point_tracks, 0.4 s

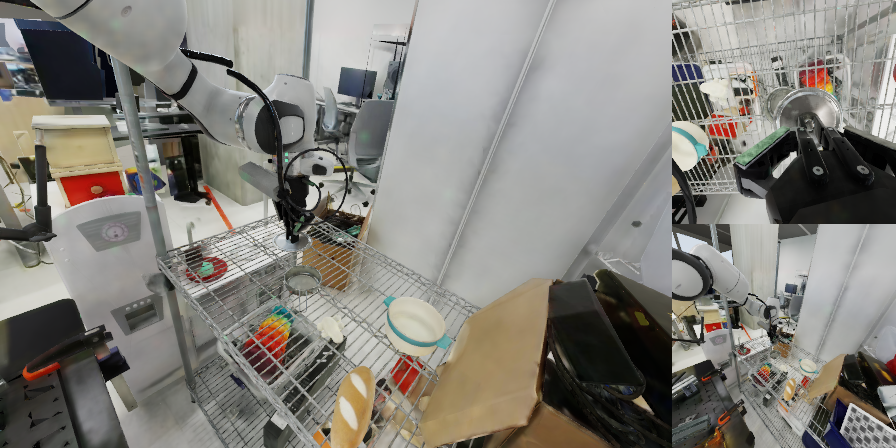R -108 30 675, -9 87 48, -69 -40 61, 17. Camera 512, 12 -86 -49
0: (292.7, 190.6, 0.618)
1: (296.8, 239.3, 0.664)
2: (287.9, 232.9, 0.686)

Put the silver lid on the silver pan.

0: (302.3, 189.6, 0.621)
1: (301.5, 236.2, 0.674)
2: (296.5, 232.6, 0.685)
